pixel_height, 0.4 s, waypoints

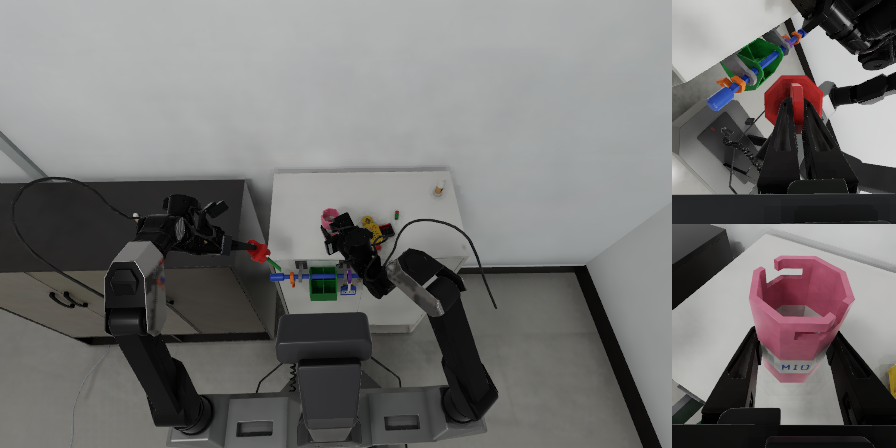R -8 880 529, -47 28 84, 87 -1 50, 48. L -204 801 415, 84 51 15, 53 -74 -41, 6. Camera 958, 1 86 52, 100 -1 0

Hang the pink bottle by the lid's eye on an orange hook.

R333229091499480460455 L256253165544520503494
